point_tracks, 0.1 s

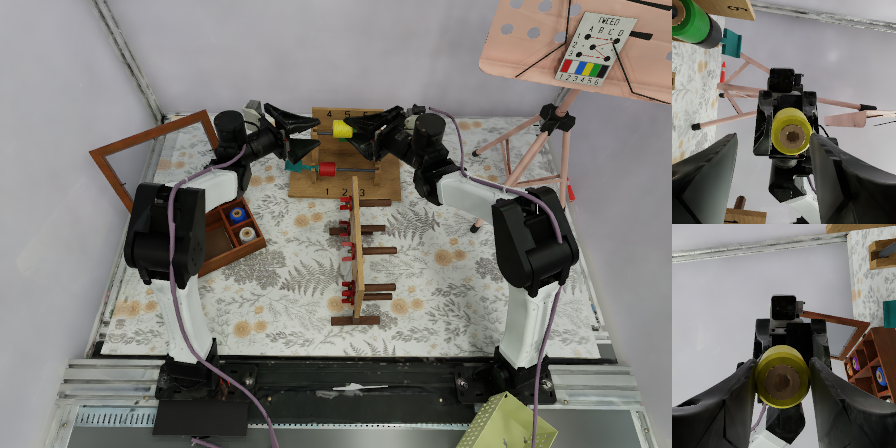R 33 -213 881, -71 -57 41, 0 58 81, 37. L -52 -206 893, 79 -48 38, 1 -61 -80, 56. Camera 896, 1 -50 -87
0: (393.0, 154.4, 0.832)
1: (351.4, 116.8, 0.858)
2: (350.6, 137.1, 0.905)
10: (266.5, 153.9, 0.848)
11: (311.9, 117.6, 0.863)
12: (313.2, 144.5, 0.923)

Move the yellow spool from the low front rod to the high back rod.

0: (393.0, 154.4, 0.832)
1: (351.2, 119.8, 0.865)
2: (350.7, 134.3, 0.898)
10: (265.7, 150.3, 0.839)
11: (311.5, 112.9, 0.850)
12: (313.0, 139.6, 0.912)
